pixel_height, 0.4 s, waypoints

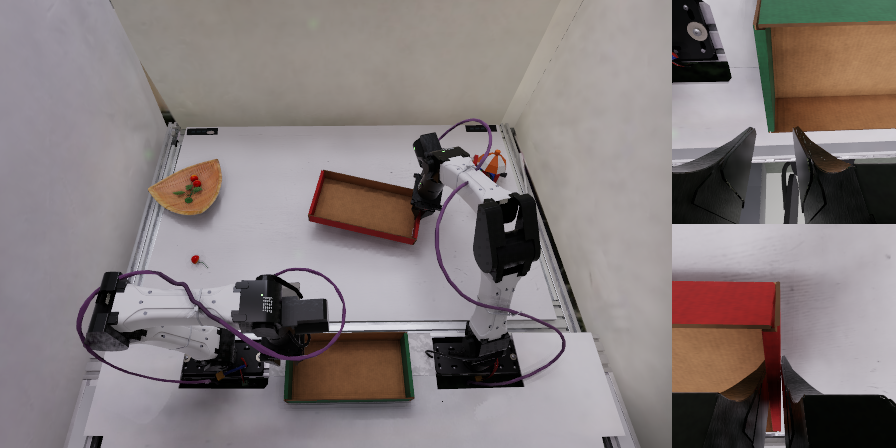R 220 886 556, -2 98 21, 97 7 -23, 8. L -115 820 157, 3 100 2, 100 -3 2, 36. Camera 937, -1 86 51, 100 1 0

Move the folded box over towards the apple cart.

R419216044498501499492 L284359118499499503501
